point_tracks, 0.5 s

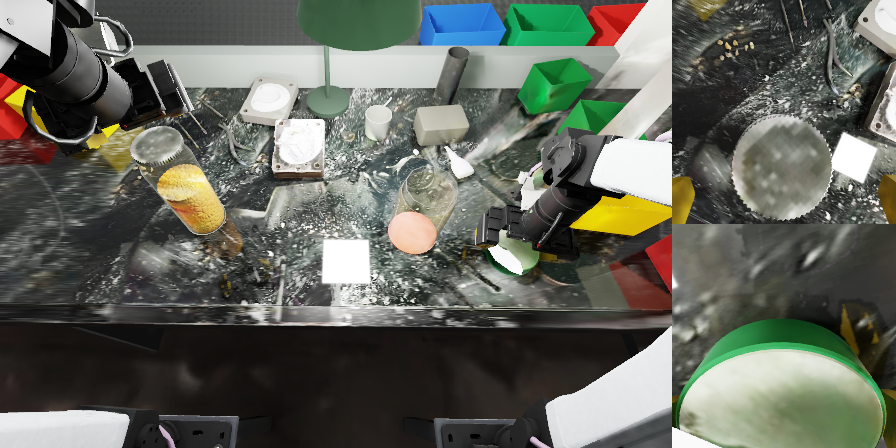R 330 46 593, 1 50 87, 97 21 -14, 94. L -260 -134 419, -17 -1 99, 90 -41 15, 94. Camera 559, -1 -49 -87
0: (550.2, 215.4, 0.489)
1: (482.0, 242.2, 0.601)
2: (545.9, 255.9, 0.585)
10: (81.7, 82.2, 0.300)
11: (179.9, 105.9, 0.427)
12: (93.9, 137.6, 0.410)

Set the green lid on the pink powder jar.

0: (549.7, 216.1, 0.489)
1: (482.5, 243.0, 0.601)
2: (544.2, 256.3, 0.586)
10: (84.1, 82.7, 0.303)
11: (181.1, 106.9, 0.430)
12: (95.0, 138.3, 0.412)
